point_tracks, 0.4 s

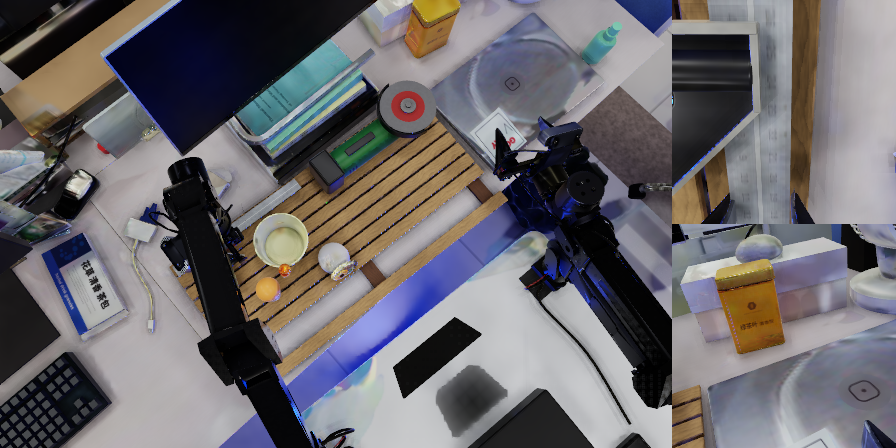R 351 -180 988, -34 -88 34, 93 -28 23, 88. L -223 23 1037, -2 26 97, -62 -76 19, 25. Camera 1061, 0 -23 -97
0: (552.1, 182.9, 0.947)
1: (496.9, 135.8, 0.976)
2: (545.5, 122.3, 1.000)
10: (211.1, 219.5, 0.921)
11: (217.5, 226.9, 1.042)
12: (230.5, 244.2, 1.033)

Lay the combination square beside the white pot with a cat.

0: (552.1, 182.8, 0.947)
1: (496.9, 135.8, 0.976)
2: (545.6, 122.4, 1.000)
10: (212.2, 221.7, 0.936)
11: (221.3, 232.6, 1.054)
12: (227.0, 240.4, 1.050)
